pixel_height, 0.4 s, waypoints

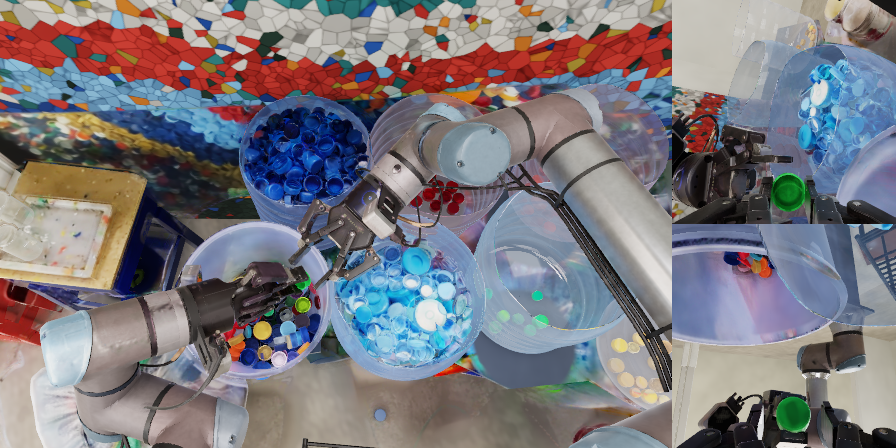R -43 645 189, -69 31 -65, 69 1 -73, 50. L -61 645 174, 80 45 39, -34 89 -32, 28. Camera 1005, 0 92 38, 100 0 0

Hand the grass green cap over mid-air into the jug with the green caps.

R300280353499500500460 L295281360500500500472
